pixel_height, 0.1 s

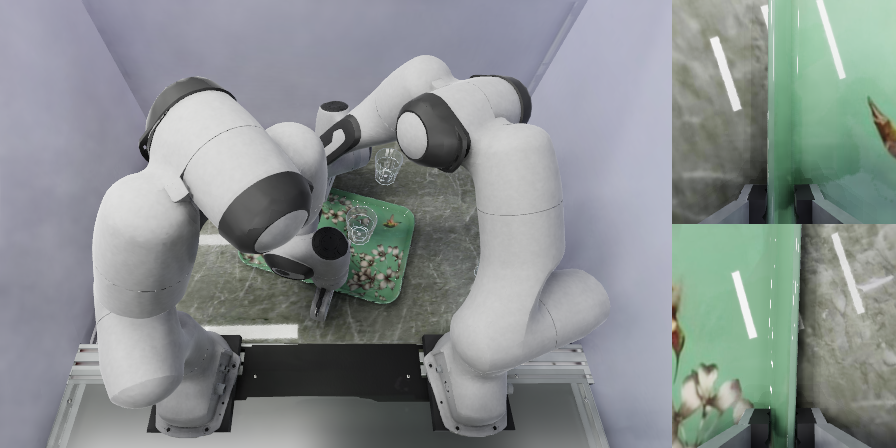R -7 916 674, -6 98 -17, 24 17 95, 14. L 1 917 361, 0 100 8, 27 -8 96, 16. Camera 935, 2 86 51, 100 -2 0

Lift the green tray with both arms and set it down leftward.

R327189020501500498524 L329285021500499498522
